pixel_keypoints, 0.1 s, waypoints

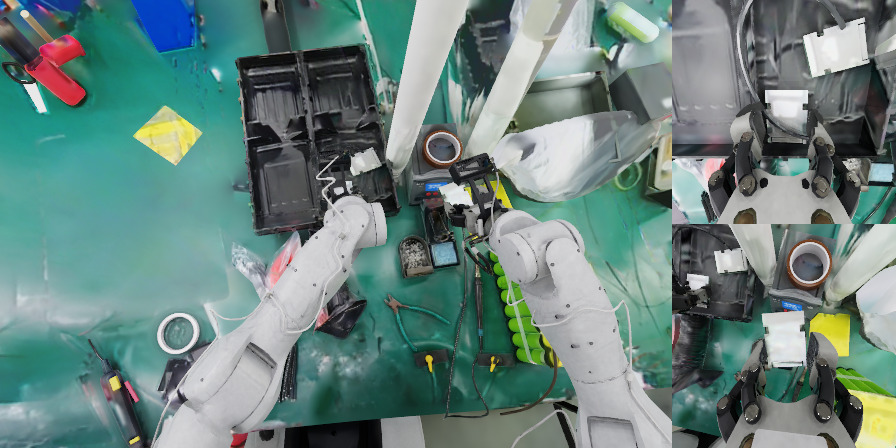R 259 -46 807, -20 -37 91, 94 -32 8, 56. L 15 -66 915, -8 -30 95, 99 -14 4, 55. Camera 972, 0 -25 -97

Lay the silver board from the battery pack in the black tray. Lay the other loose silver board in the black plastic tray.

R655496500614470502631462498 L511477500513456499499459501
